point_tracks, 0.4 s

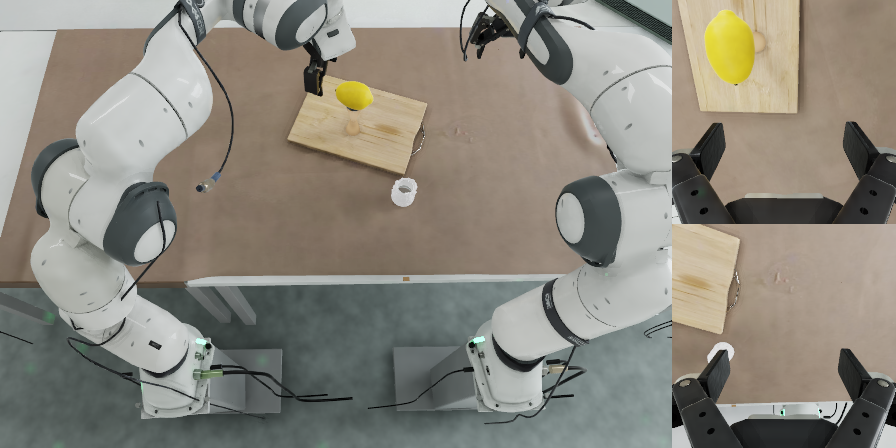R 350 -359 1050, 1 42 91, 100 1 -1, 88. L -23 -315 1049, 4 32 95, -33 90 -29, 87. Camera 1148, 1 -39 -92
0: (518.1, 10.4, 0.941)
1: (474.3, 56.0, 1.050)
2: (524.8, 56.3, 1.049)
10: (321.9, 38.7, 0.935)
11: (316.8, 97.2, 1.033)
12: (333.9, 56.5, 1.064)

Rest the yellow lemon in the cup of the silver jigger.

10: (322.0, 38.7, 0.936)
11: (316.9, 97.3, 1.034)
12: (334.1, 56.5, 1.065)
